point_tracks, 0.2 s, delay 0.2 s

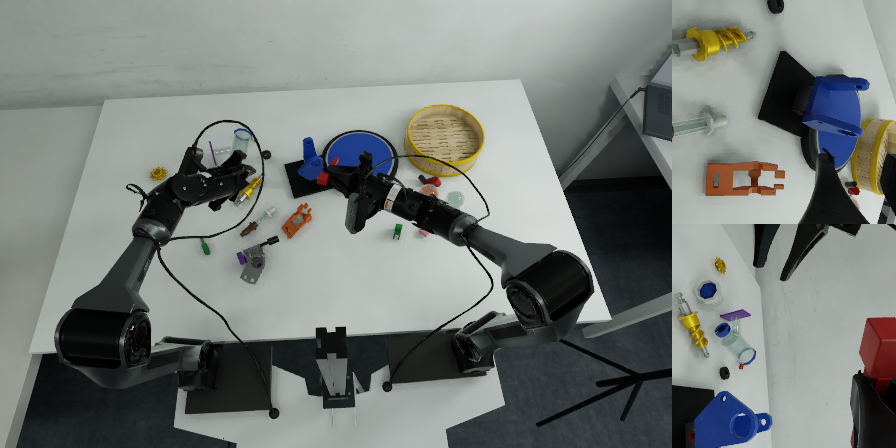R -9 -107 802, -85 -41 33, 8 -72 -69, 7. L -200 -107 866, 38 -26 89, 51 -74 -44, 29. Camera 924, -1 -46 -89
0: (383.2, 194.9, 0.763)
1: (331.1, 177.6, 0.811)
2: (332.0, 167.2, 0.793)
10: (210.6, 185.4, 0.759)
11: (250.8, 167.0, 0.855)
12: (241.8, 184.6, 0.877)

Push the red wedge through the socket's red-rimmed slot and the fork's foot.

0: (386.4, 202.8, 0.750)
1: (329.5, 186.1, 0.782)
2: (330.8, 178.0, 0.769)
10: (218.8, 193.4, 0.730)
11: (269.1, 176.5, 0.812)
12: (261.6, 195.5, 0.837)
